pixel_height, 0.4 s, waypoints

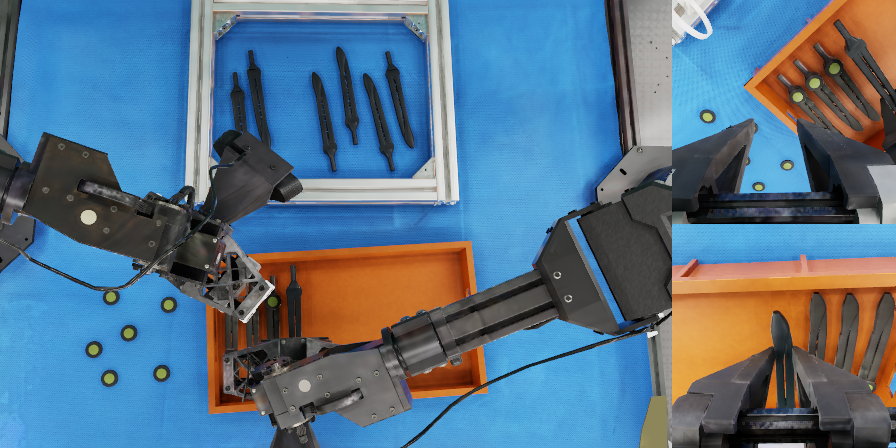R -15 745 -20, 2 99 12, -100 2 -3, 12. L -105 660 82, 5 100 3, 78 -2 -62, 31. Camera 787, 4 98 19, 100 -4 0

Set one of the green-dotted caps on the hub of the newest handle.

R297361039500499500488 L177272121509540494501
